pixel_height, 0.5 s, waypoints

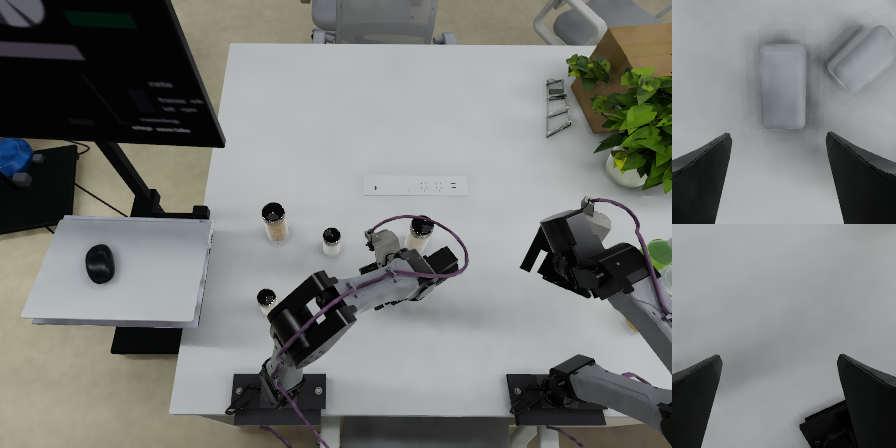R 459 863 343, 27 82 50, 88 0 -47, 87. L 130 992 345, -23 87 45, 90 2 43, 71. Camera 1064, 1 89 46, 100 -1 0

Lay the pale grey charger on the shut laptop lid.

R549270200500500500501 L382292023499498499499
